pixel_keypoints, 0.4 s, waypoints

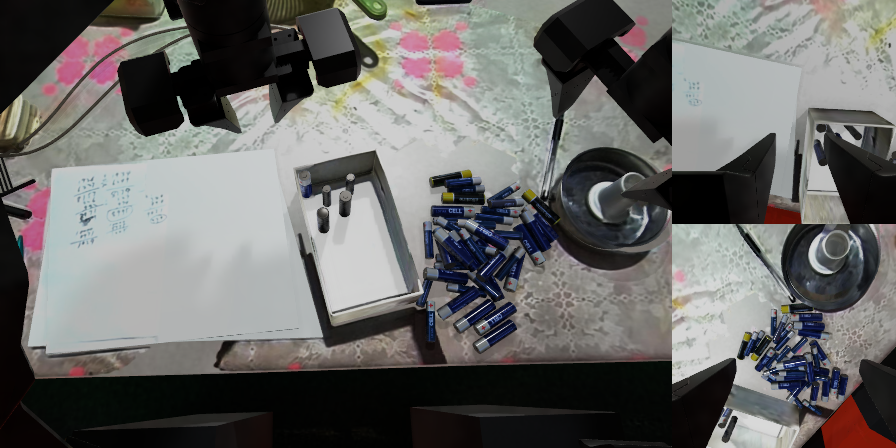R 225 -66 420, 0 27 96, 55 80 -23, 86. L -76 -100 460, -1 33 94, 95 -29 11, 33. Camera 545, 0 -33 -94

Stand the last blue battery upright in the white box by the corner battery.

R855266497720318499802459498 L318153429421287454306332439
